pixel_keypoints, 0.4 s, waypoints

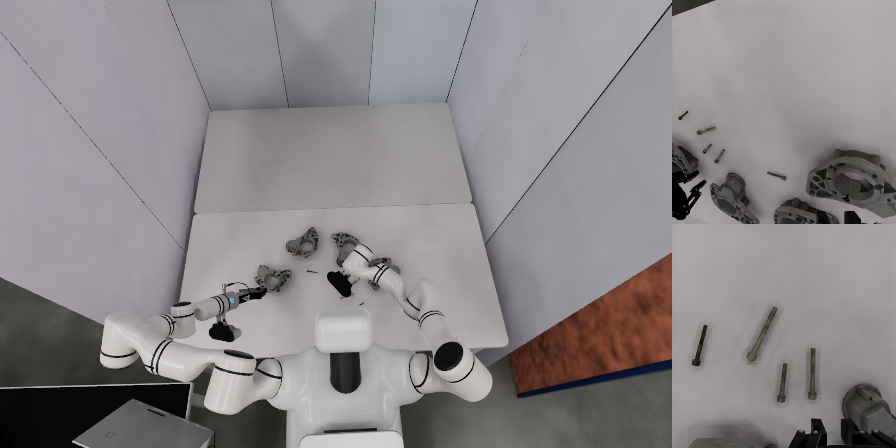R 61 170 1418, -2 21 98, -68 -72 14, 19. L -256 227 1297, 47 -7 88, -88 -1 47, 19. Camera 1386, -1 -48 -88

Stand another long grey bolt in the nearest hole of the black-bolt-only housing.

R517572529520582526511568527 L402611500421598502431599498
